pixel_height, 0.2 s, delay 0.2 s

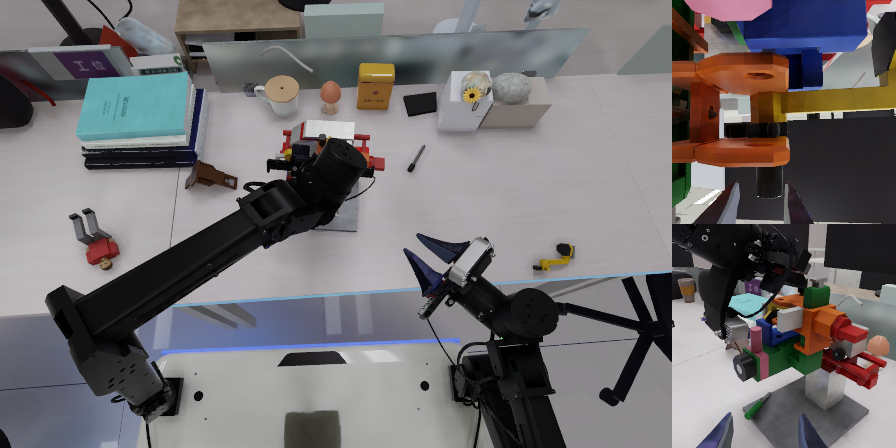R 140 547 192, -74 -1 68, 68 3 74, 34. L -16 517 367, 4 49 87, -100 -5 7, 24. Camera 793, 1 92 39, 100 -1 0

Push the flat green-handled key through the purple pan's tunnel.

R416246246500500500501 L316156289501487476508
